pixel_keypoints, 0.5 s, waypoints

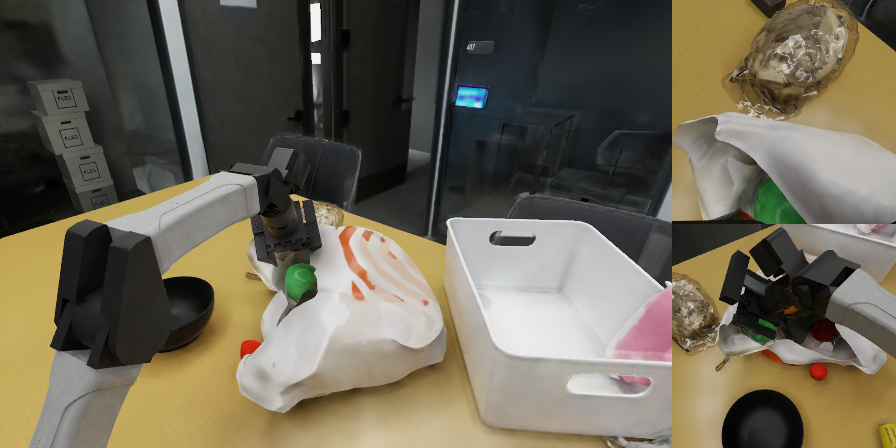R -86 71 747, 3 35 94, 98 -21 5, 74. Camera 510, -2 -89 -46

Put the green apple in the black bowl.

R454541530441574524484561523
